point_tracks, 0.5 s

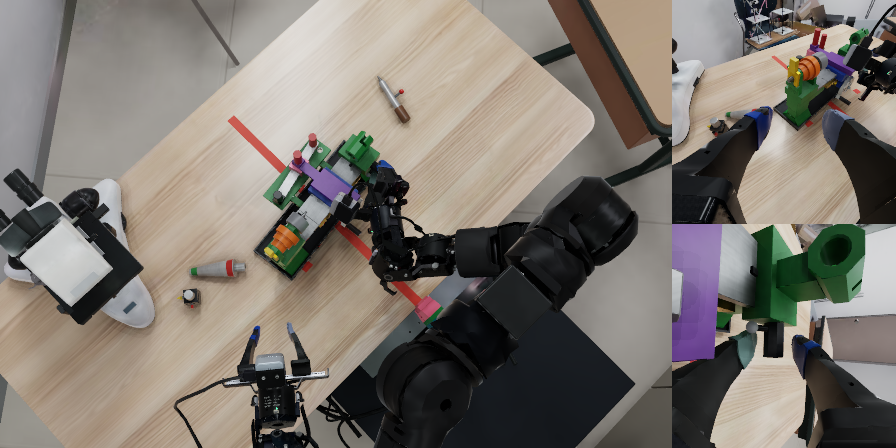R 81 -102 1360, -8 -82 56, 26 -56 -79, 32. L -102 169 1176, -8 -88 47, 100 -8 2, 44. Camera 1402, 0 -23 -97
0: (386.8, 222.5, 1.293)
1: (375.0, 178.2, 1.381)
2: (383.6, 161.0, 1.340)
10: (276.5, 401.9, 1.120)
11: (293.0, 326.5, 1.177)
12: (253.4, 330.0, 1.176)

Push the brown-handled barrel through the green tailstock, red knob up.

0: (388.3, 233.4, 1.247)
1: (375.7, 191.9, 1.345)
2: (389.9, 167.8, 1.293)
10: (276.4, 401.8, 1.120)
11: (292.9, 326.4, 1.177)
12: (253.4, 329.8, 1.175)
